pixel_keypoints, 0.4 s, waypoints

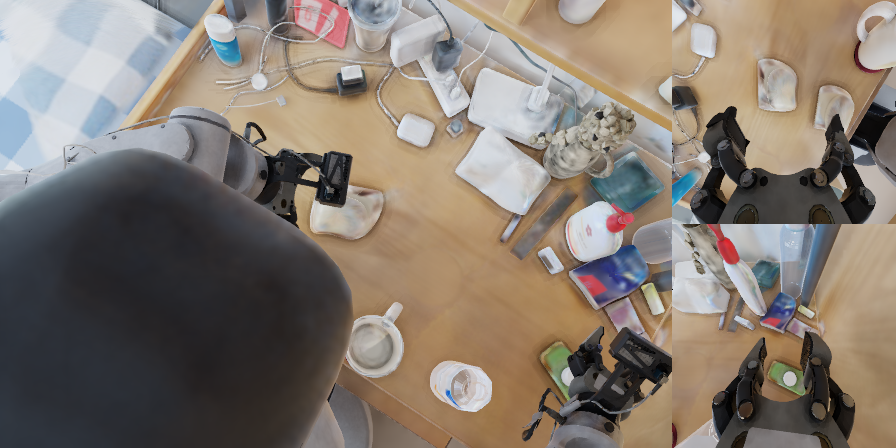R 389 165 910, 46 -62 63, 84 54 -9, 49. L -36 -27 969, 54 21 81, -14 98 -16, 111. Camera 1056, 0 -17 -99

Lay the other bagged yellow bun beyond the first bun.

R760780499754655499800699499 L411445492458538494471414493
